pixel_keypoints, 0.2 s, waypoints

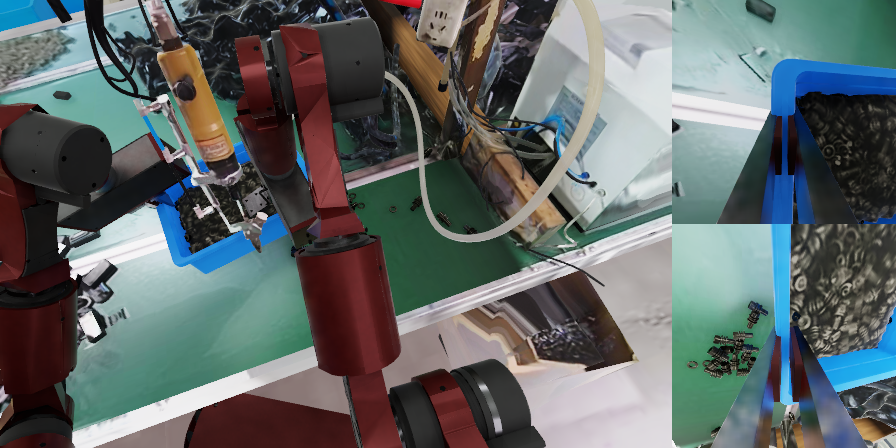R -72 -22 545, -4 31 95, -47 -85 26, 6. L -284 -38 589, 4 13 99, 85 -53 3, 3. Camera 543, -9 -52 -85

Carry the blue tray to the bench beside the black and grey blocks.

R425485440441535454436517452 L257481459318495466309503467
